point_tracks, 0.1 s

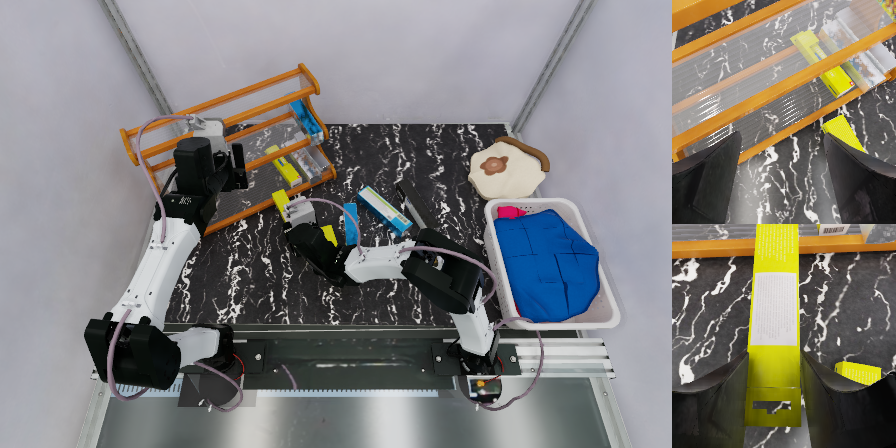R -103 21 989, -44 -51 74, 88 -41 24, 37. L -254 -129 869, 1 -56 83, 100 -1 -2, 68. Camera 941, -2 -51 -86
0: (315.1, 257.7, 0.900)
1: (287.8, 236.2, 0.982)
2: (307.0, 227.4, 0.995)
10: (214.2, 194.3, 0.770)
11: (246.9, 168.8, 0.868)
12: (210.0, 169.4, 0.870)

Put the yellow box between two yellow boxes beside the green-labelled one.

0: (306.9, 240.3, 0.917)
1: (281.2, 219.7, 0.997)
2: (296.7, 212.4, 1.009)
10: (214.2, 194.4, 0.770)
11: (247.1, 168.8, 0.868)
12: (209.8, 169.4, 0.870)
